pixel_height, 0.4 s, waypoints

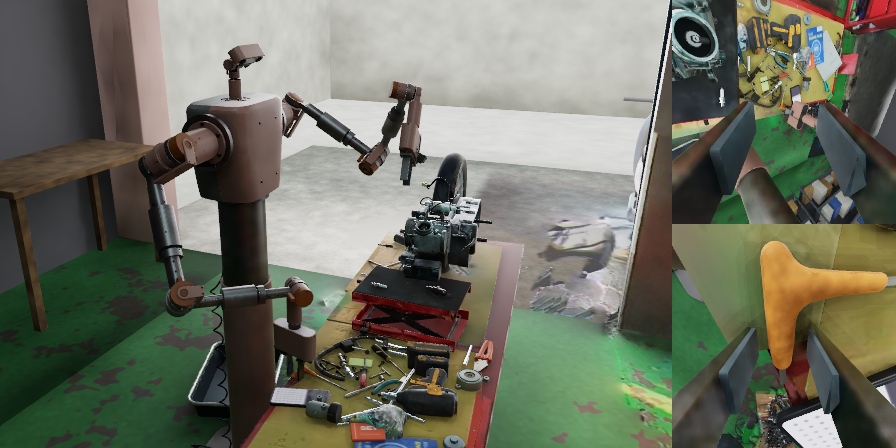R -121 1034 1533, -1 100 0, 78 1 -62, 34. L 217 512 1814, -16 82 -55, -26 -57 -78, 41. Camera 1049, 0 34 94, 100 0 0

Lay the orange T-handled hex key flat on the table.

R295364047500500501505 L405179537500500500499
